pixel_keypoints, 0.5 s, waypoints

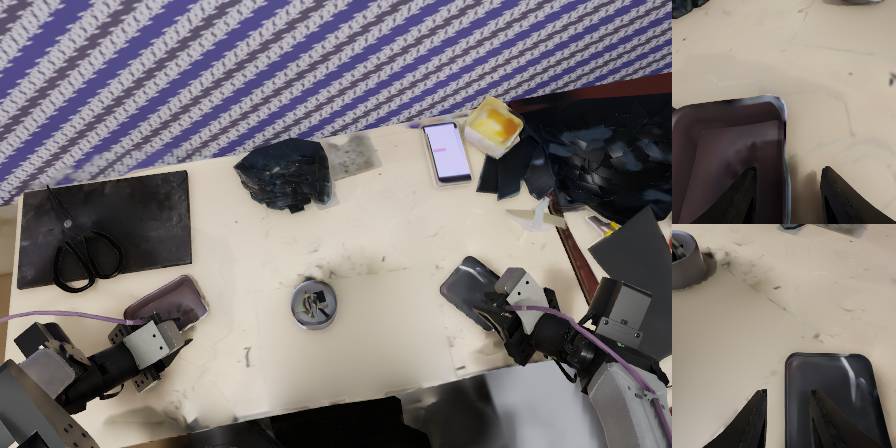R 231 124 793, -62 -27 74, 66 -70 30, 22. L -257 178 841, 61 -27 75, 54 83 -14, 34. Camera 875, 0 -40 -92

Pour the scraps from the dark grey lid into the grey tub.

R722671500641638498658603500 L269715453351684456331635458
